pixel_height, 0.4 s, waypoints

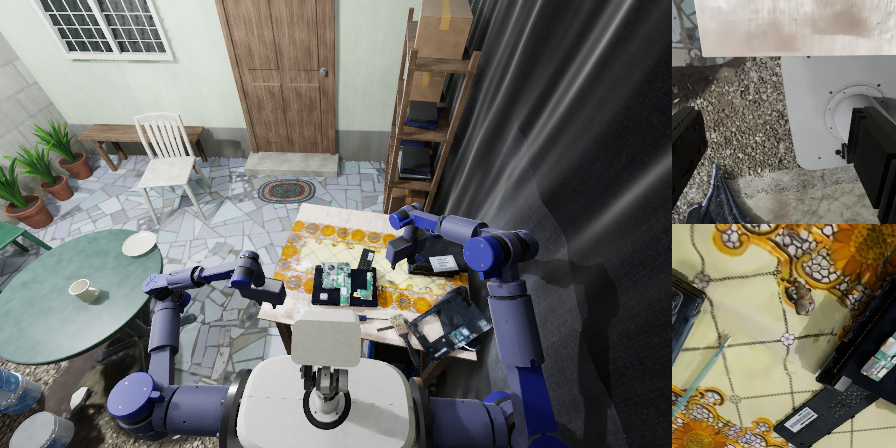R 251 936 640, 1 100 0, -89 1 -46, 76. L -246 955 478, 0 100 0, 98 0 -21, 47. Camera 1096, 0 74 67, 100 0 0

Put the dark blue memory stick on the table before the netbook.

R424256156497471501501 L267304141500500500499
